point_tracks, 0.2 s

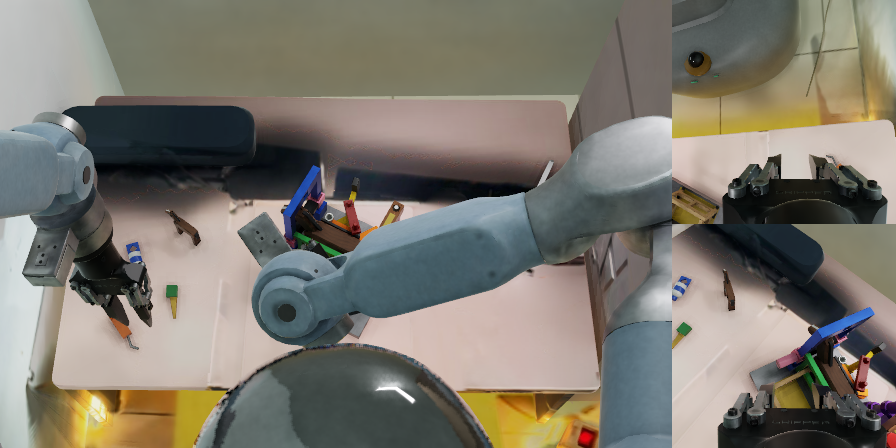R -59 53 1171, -7 -7 100, 82 -58 2, 41. L -257 126 1105, 16 61 77, -98 -1 21, 31. Camera 1215, 0 -43 -90
0: (294.6, 273.7, 1.051)
1: (274.6, 275.4, 1.170)
2: (310.7, 249.9, 1.171)
10: (103.0, 267.7, 1.012)
11: (118.9, 320.3, 1.111)
12: (155.6, 321.7, 1.100)

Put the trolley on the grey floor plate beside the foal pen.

0: (297.5, 284.2, 1.053)
1: (275.7, 281.4, 1.171)
2: (307.2, 251.2, 1.170)
10: (94.7, 274.0, 1.026)
11: (113.3, 328.0, 1.122)
12: (150.0, 323.6, 1.115)
